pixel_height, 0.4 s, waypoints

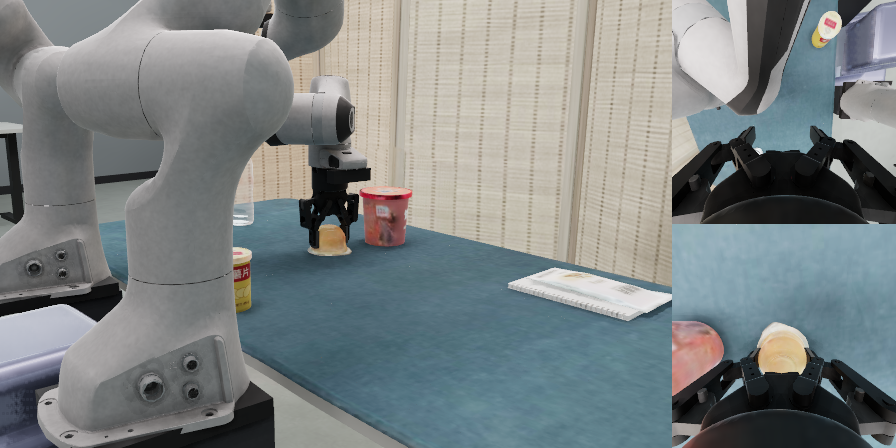R -12 332 1327, 0 100 -1, -81 0 -59, 64. L -190 43 1279, 0 100 1, -81 0 -58, 85. Camera 356, 0 22 98, 100 0 0

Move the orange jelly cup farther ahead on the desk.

R329241022501500501521
